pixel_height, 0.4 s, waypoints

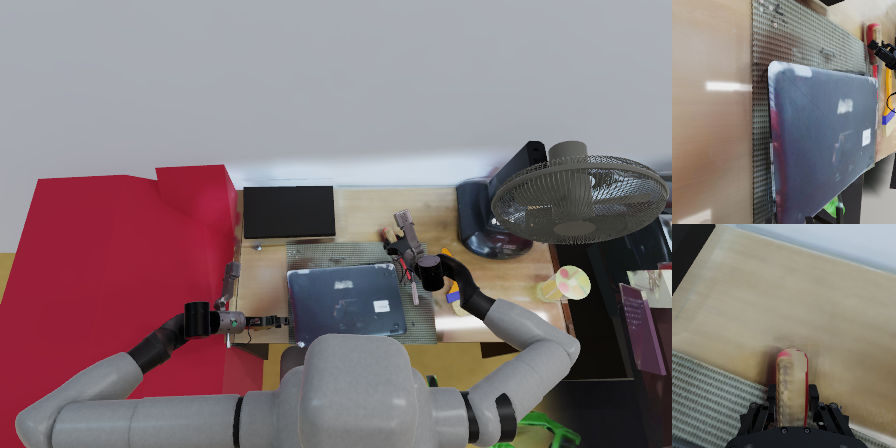R 206 1198 439, -25 73 64, 93 0 36, 31. L -134 1147 170, 69 72 10, 71 -70 9, 31. Camera 1223, 2 92 38, 100 -2 0

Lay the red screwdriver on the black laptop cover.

R393238054500500500491 L281323076500500500499
